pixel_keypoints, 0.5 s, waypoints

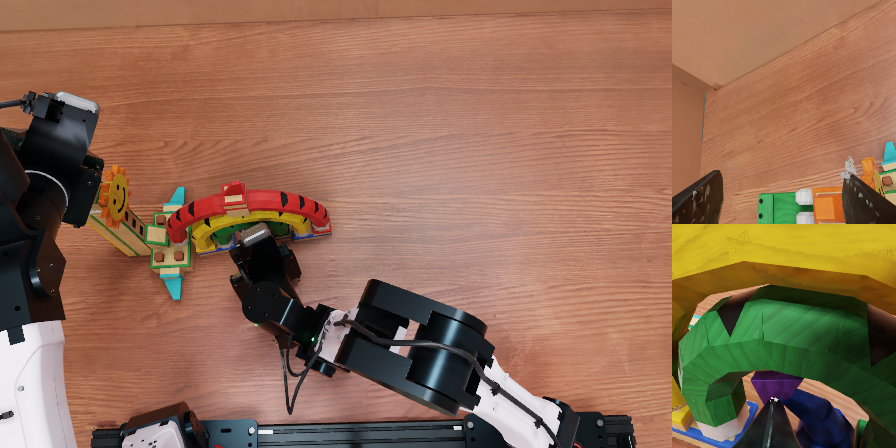R -142 23 903, -45 -72 53, 88 -44 16, 0. L -308 -83 622, -22 -54 81, 86 28 42, 55. Camera 908, -1 -34 -94

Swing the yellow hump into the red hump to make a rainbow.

R444636465405548465416539465 L198471500256404500183369500
